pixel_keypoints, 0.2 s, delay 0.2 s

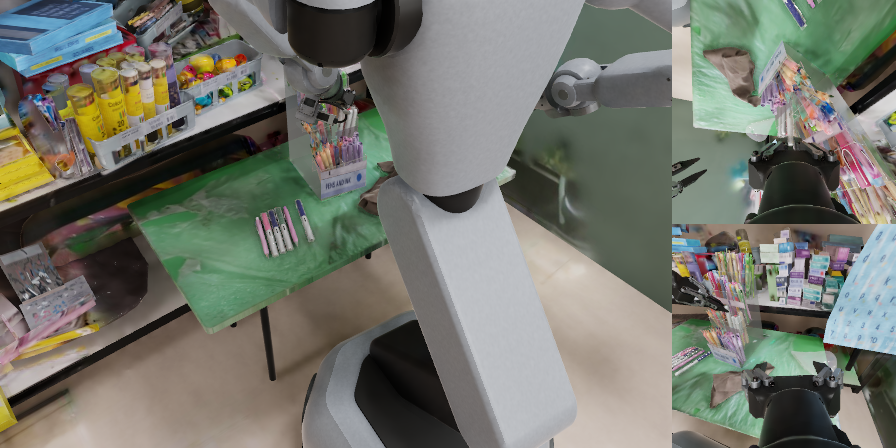R 295 -273 1374, -60 -1 80, 68 -54 50, 90. L 18 -276 1351, 21 3 98, -90 -38 20, 12. Camera 968, 0 -72 -70

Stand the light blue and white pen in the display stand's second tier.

L497308506504324504512329506
